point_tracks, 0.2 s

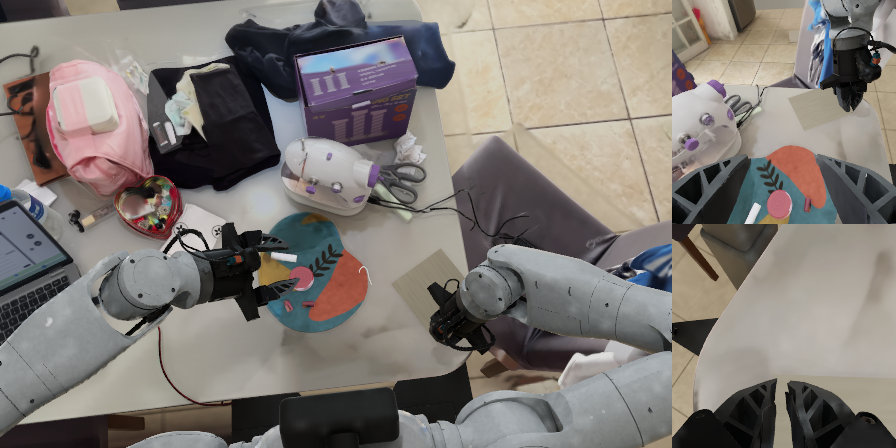R 199 209 1193, -27 50 82, -59 -76 27, 8. L -78 64 1003, 73 -7 68, 29 94 -21, 50. Camera 1214, -2 -32 -95
0: (468.7, 309.6, 1.094)
1: (445.7, 340.2, 1.189)
2: (436.1, 328.1, 1.197)
10: (223.1, 273.6, 0.921)
11: (293.1, 285.1, 0.995)
12: (281.3, 243.6, 1.010)

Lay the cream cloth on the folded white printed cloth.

0: (468.7, 309.5, 1.094)
1: (444.2, 338.4, 1.190)
2: (437.5, 329.9, 1.196)
10: (223.1, 273.6, 0.921)
11: (293.2, 285.1, 0.995)
12: (281.3, 243.3, 1.010)
